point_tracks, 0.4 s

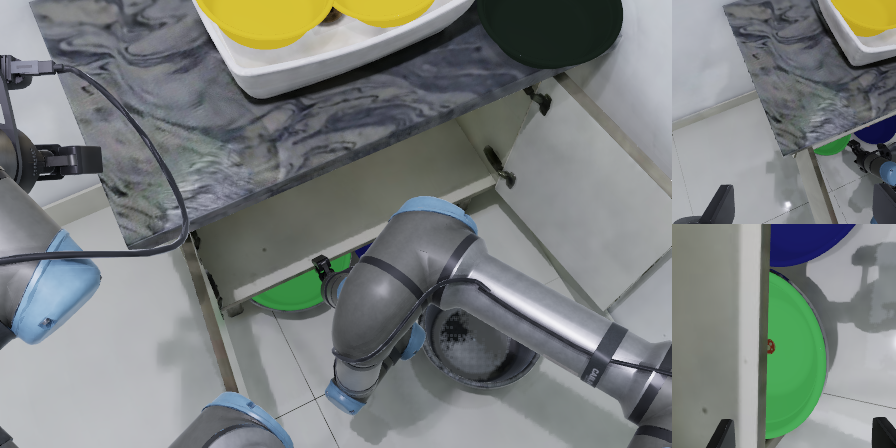R -17 140 1738, -18 3 98, 45 89 6, 88. L -311 -64 831, -3 -8 100, 100 -6 2, 87. Camera 1160, 0 -41 -91
0: (338.6, 290.0, 1.620)
1: (317.5, 265.6, 1.734)
2: (339.5, 308.3, 1.741)
10: (-2.4, 164.5, 0.711)
11: (94.1, 161.0, 0.832)
12: (-7.5, 167.2, 0.829)

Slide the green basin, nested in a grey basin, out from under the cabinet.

0: (334.2, 312.1, 1.703)
1: (315.1, 286.5, 1.818)
2: (334.2, 328.2, 1.824)
